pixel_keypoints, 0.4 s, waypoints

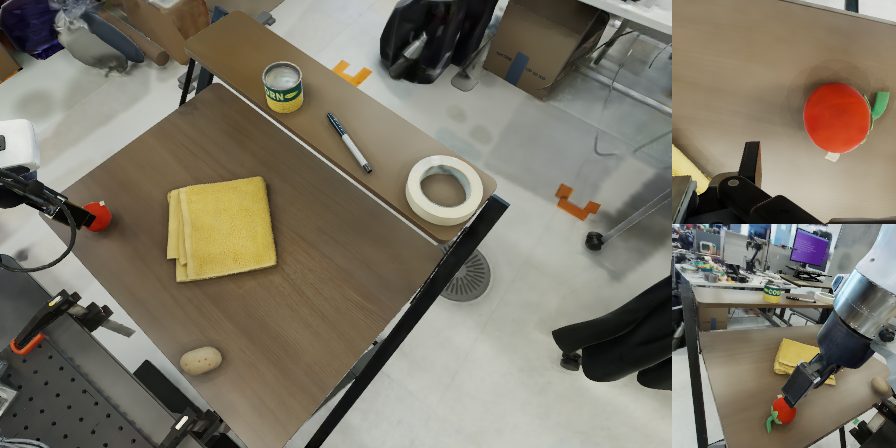R -433 -23 703, 10 28 95, -88 -43 22, 84. Camera 710, 0 -45 -89

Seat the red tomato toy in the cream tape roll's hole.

R175427524248508506228444525
